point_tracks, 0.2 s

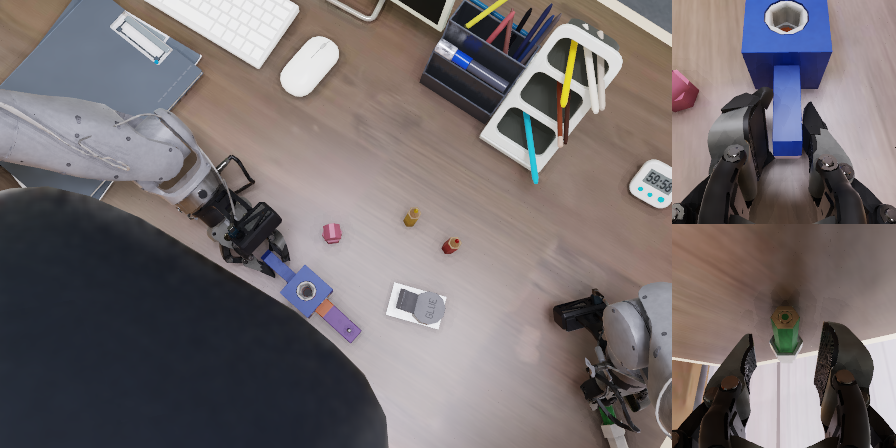R 398 255 903, 12 56 82, 96 -26 4, 45. L -92 61 945, 65 66 36, -67 73 -13, 19. Camera 967, 0 -18 -98
0: (631.0, 368.3, 0.804)
1: (587.0, 404.3, 0.901)
2: (629.4, 392.1, 0.904)
10: (218.9, 211.3, 0.902)
11: (266.8, 273.4, 0.943)
12: (284.4, 254.3, 0.948)

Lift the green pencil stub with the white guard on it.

0: (626.6, 374.6, 0.822)
1: (585.5, 409.5, 0.919)
2: (624.9, 398.2, 0.921)
10: (218.9, 211.3, 0.902)
11: (271.1, 268.6, 0.944)
12: (280.0, 259.0, 0.947)
